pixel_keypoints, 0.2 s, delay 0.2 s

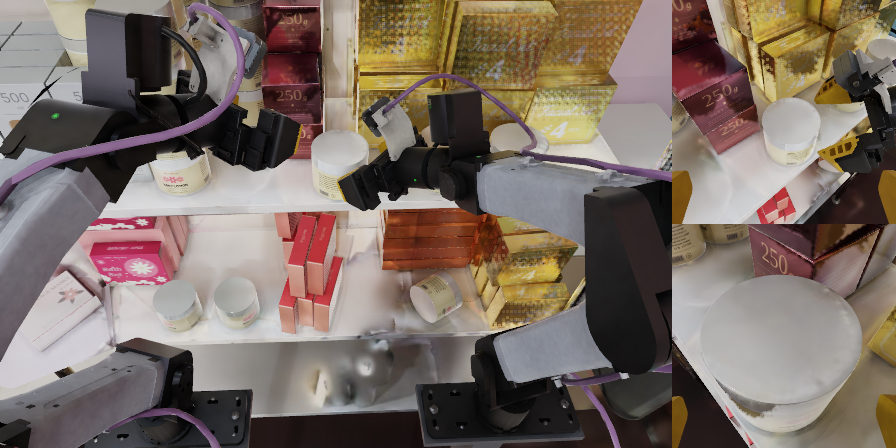R 45 -91 752, -67 -13 73, 65 -58 49, 92. L -91 -132 589, 56 -25 79, 79 45 -41, 92. Camera 567, 0 -67 -75

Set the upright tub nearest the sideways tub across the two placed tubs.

R575400526492432520537374525 L345350500461364498392312501
